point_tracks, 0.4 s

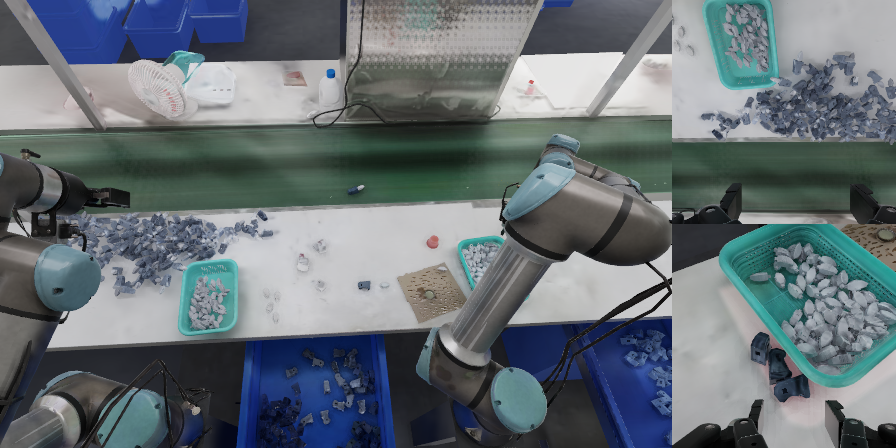R 555 35 1169, -22 83 52, -89 -38 24, 54. L -471 -42 761, -2 8 100, -100 3 -2, 87. Camera 1047, 1 -55 -84
0: (530.9, 202.6, 1.107)
1: (524.2, 239.9, 1.160)
2: (500.6, 230.7, 1.178)
10: (64.2, 194.6, 0.641)
11: (79.4, 204.6, 0.760)
12: (132.4, 202.9, 0.762)

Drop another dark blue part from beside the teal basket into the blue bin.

0: (526.1, 211.6, 1.123)
1: (519.5, 247.9, 1.177)
2: (496.5, 238.8, 1.194)
10: (64.2, 194.6, 0.641)
11: (79.3, 204.6, 0.760)
12: (132.5, 202.9, 0.762)
